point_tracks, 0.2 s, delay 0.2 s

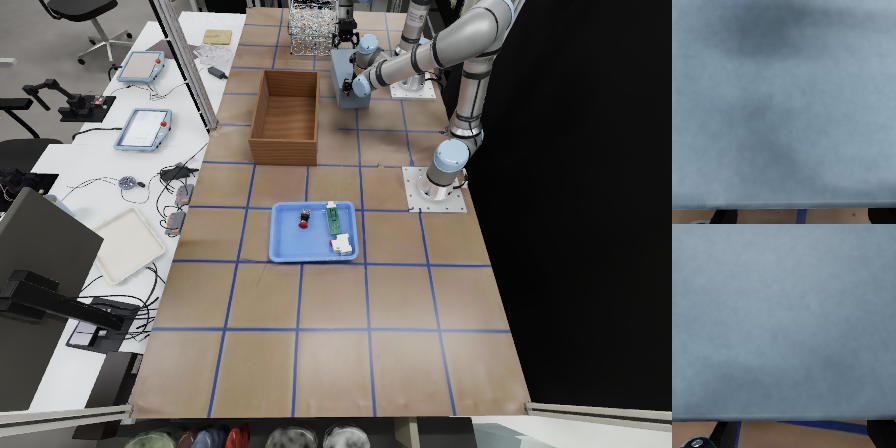R 53 -934 1583, 1 75 66, -99 11 -11, 88. L 101 -641 1418, -8 20 98, 99 -11 10, 88. Camera 999, 4 -50 -86
0: (345.8, 29.1, 1.504)
1: (355.1, 54.7, 1.589)
2: (336.0, 55.6, 1.577)
10: (360.4, 77.6, 1.301)
11: (367.1, 94.0, 1.424)
12: (345.8, 95.3, 1.413)

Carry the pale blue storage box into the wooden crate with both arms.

0: (345.9, 25.6, 1.487)
1: (355.2, 51.6, 1.572)
2: (335.8, 52.5, 1.560)
10: (360.6, 73.7, 1.285)
11: (367.2, 90.5, 1.408)
12: (345.7, 91.7, 1.396)
